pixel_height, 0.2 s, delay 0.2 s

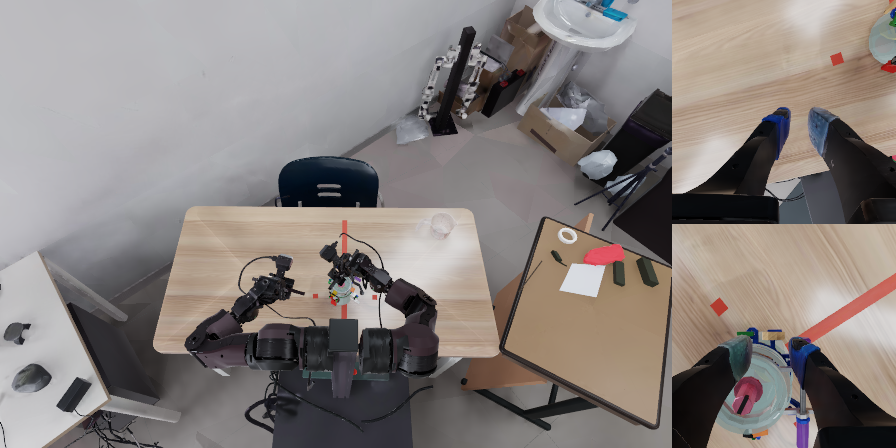R -3 1215 535, -38 88 29, 56 -3 83, 26. L -162 1153 458, 12 91 40, 96 0 -29, 13. Camera 1337, 0 86 51, 100 0 0

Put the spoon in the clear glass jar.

R335270136501500500499 L285285185500501500501
